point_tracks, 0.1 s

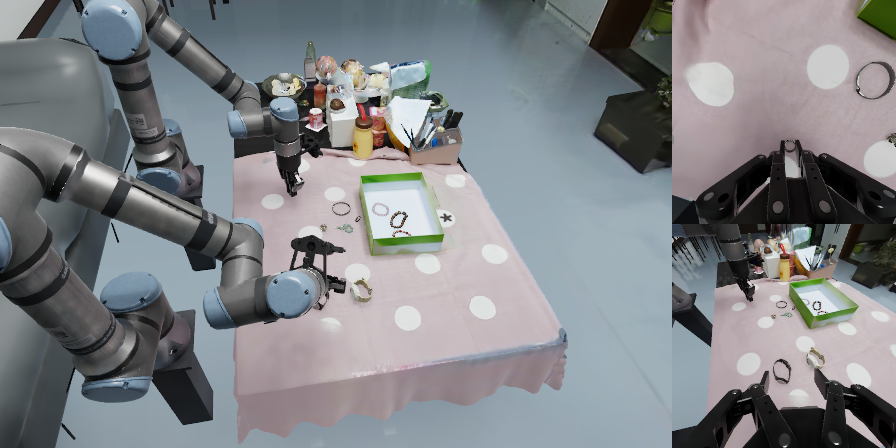R -39 127 1026, 12 4 99, 98 13 -12, 71. L -143 -107 1436, 0 69 73, 55 61 -57, 20. Camera 996, 0 -69 -72
0: (310.1, 283.9, 0.907)
1: (300.1, 276.0, 1.032)
2: (338.4, 281.5, 1.021)
10: (289.2, 161.9, 1.349)
11: (295.0, 194.5, 1.425)
12: (289.0, 187.6, 1.448)

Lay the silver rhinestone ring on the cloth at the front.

0: (310.1, 283.9, 0.907)
1: (300.1, 276.0, 1.032)
2: (338.4, 281.6, 1.021)
10: (287.8, 162.1, 1.352)
11: (292.6, 193.6, 1.431)
12: (288.7, 188.7, 1.447)
